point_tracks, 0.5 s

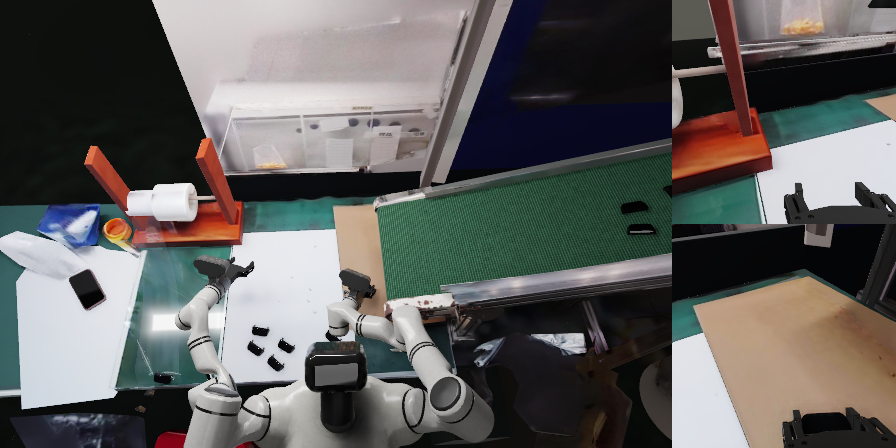R 103 220 1399, 29 -17 94, 91 35 -22, 54. L -324 133 1342, 21 -35 91, 97 22 -14, 62. Camera 1335, 0 -53 -85
0: (356.5, 296.6, 1.286)
1: (355.1, 281.4, 1.407)
2: (374.2, 289.2, 1.391)
10: (225.4, 279.5, 1.233)
11: (253.0, 265.5, 1.336)
12: (230.8, 260.0, 1.348)

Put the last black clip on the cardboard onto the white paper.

0: (355.9, 298.4, 1.271)
1: (360.0, 285.0, 1.387)
2: (368.5, 288.5, 1.380)
